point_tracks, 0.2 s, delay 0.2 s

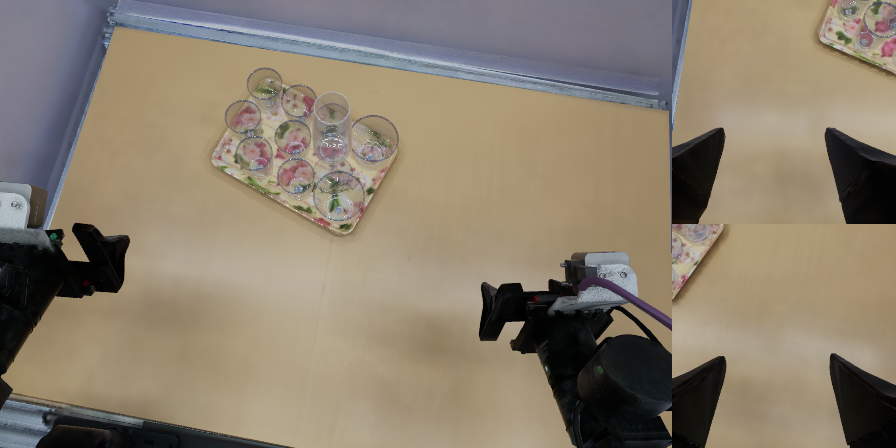R 237 79 549, -3 -72 69, 100 -3 1, 83. L -324 16 560, 6 -70 71, 100 8 -1, 82. Camera 757, 0 -24 -97
0: (557.9, 377.1, 0.465)
1: (481.2, 287.3, 0.548)
2: (561.8, 285.0, 0.549)
10: (35.4, 315.5, 0.475)
11: (125.8, 239.7, 0.559)
12: (48.0, 233.7, 0.560)

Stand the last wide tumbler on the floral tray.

0: (561.7, 381.4, 0.462)
1: (482.8, 291.8, 0.546)
2: (563.4, 288.8, 0.548)
10: (35.3, 315.4, 0.475)
11: (126.1, 239.7, 0.559)
12: (47.6, 233.7, 0.560)
